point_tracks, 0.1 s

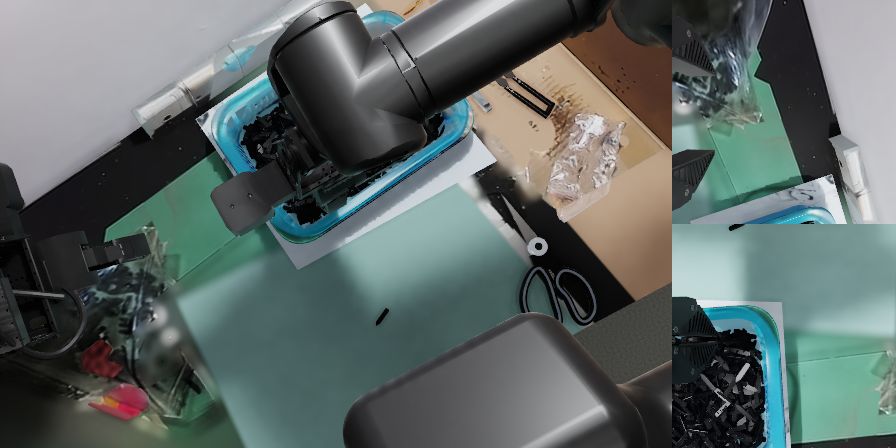R -15 -39 927, -2 20 98, -52 -84 16, 5. L -267 41 878, 9 -3 100, 95 -31 -9, 70. Camera 1010, 0 -19 -98
0: (324.2, 165.6, 0.809)
1: (329.1, 200.8, 0.925)
2: (318.8, 184.0, 0.929)
10: (60.5, 268.1, 0.758)
11: (142.6, 246.9, 0.874)
12: (72.1, 270.6, 0.882)

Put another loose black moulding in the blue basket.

0: (329.9, 135.1, 0.835)
1: (333.9, 170.9, 0.951)
2: (326.8, 157.3, 0.955)
10: (60.5, 268.3, 0.758)
11: (142.6, 247.1, 0.874)
12: (72.0, 270.9, 0.882)
